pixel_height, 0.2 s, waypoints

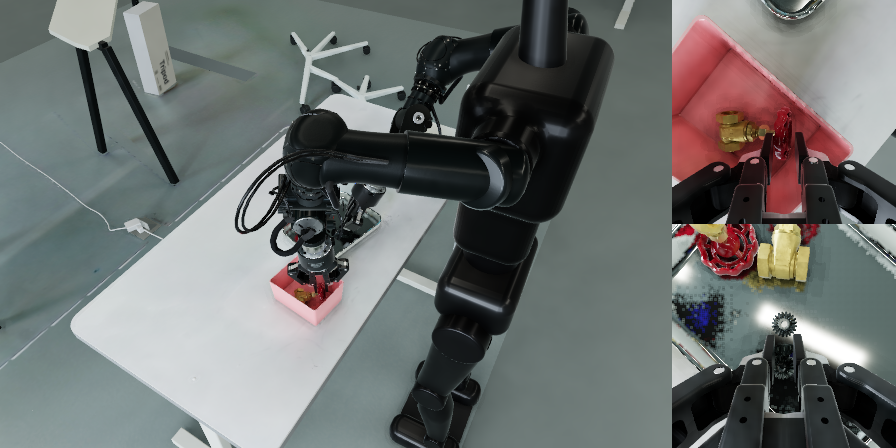R 4 933 928, -44 90 -4, 5 7 100, 17. L -51 899 708, 4 99 12, 100 -4 4, 21. Camera 956, -1 70 71, 100 2 0

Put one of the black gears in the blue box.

R344217055500499499483 L320275096500500500519
